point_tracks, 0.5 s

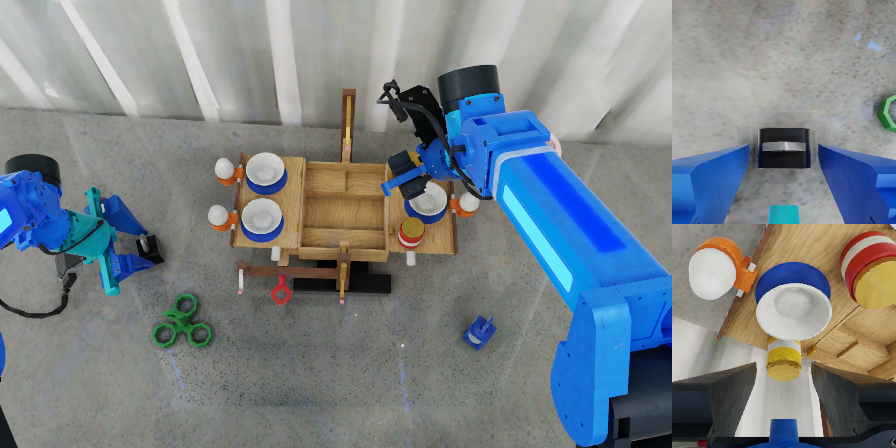R 119 -82 769, -22 -2 97, -88 43 -19, 48. L -295 37 835, 47 21 86, 34 85 -39, 55. Camera 802, 1 -42 -91
0: (456.7, 157.6, 0.652)
1: (439.8, 156.6, 0.775)
2: (398.8, 176.2, 0.762)
10: (76.3, 232.7, 0.732)
11: (149.5, 269.6, 0.820)
12: (139.9, 227.4, 0.849)

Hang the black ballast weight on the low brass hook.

0: (456.7, 157.7, 0.652)
1: (440.1, 156.5, 0.776)
2: (398.6, 176.5, 0.762)
10: (77.2, 232.2, 0.732)
11: (146.8, 253.2, 0.831)
12: (144.2, 241.9, 0.839)
